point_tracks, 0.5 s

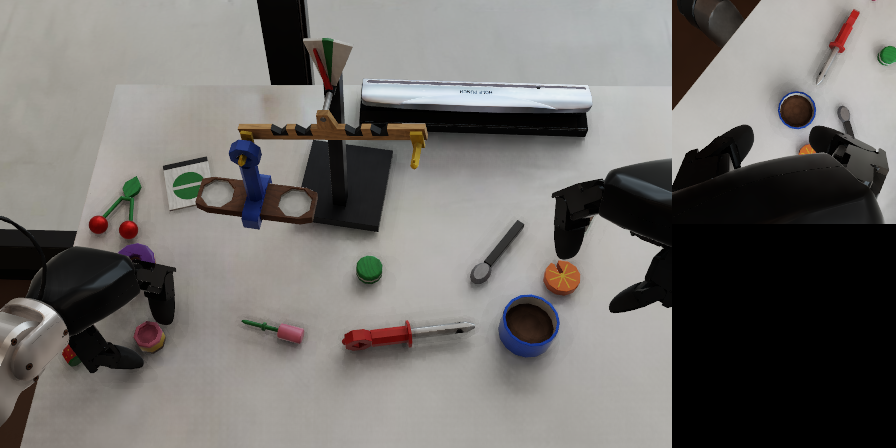R 216 41 646, -30 67 68, -58 -70 43, 48, tips -15 48 127, -16 105 125, -48 37 56. L -181 108 746, 47 64 61, 50 -76 41, 35, tips 24 63 122, 27 106 128, 51 42 48. Camera 708, -4 -50 -87
0: (680.1, 170.4, 0.565)
1: (623.3, 303.2, 0.631)
2: (564.7, 244.3, 0.661)
3: (-0.015, 0.048, 0.127)
4: (-0.016, 0.105, 0.125)
5: (-0.048, 0.037, 0.056)
10: (63.7, 260.4, 0.673)
11: (165.5, 313.0, 0.757)
12: (131.5, 359.7, 0.735)
13: (0.024, 0.063, 0.122)
14: (0.027, 0.106, 0.128)
15: (0.051, 0.042, 0.048)

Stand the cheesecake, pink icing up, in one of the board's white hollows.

0: (680.0, 170.0, 0.565)
1: (625.5, 305.2, 0.630)
2: (562.3, 241.8, 0.662)
3: (-0.015, 0.049, 0.127)
10: (65.0, 260.9, 0.673)
11: (165.2, 315.4, 0.757)
12: (133.9, 358.4, 0.736)
13: (0.024, 0.064, 0.122)
14: (0.026, 0.106, 0.128)
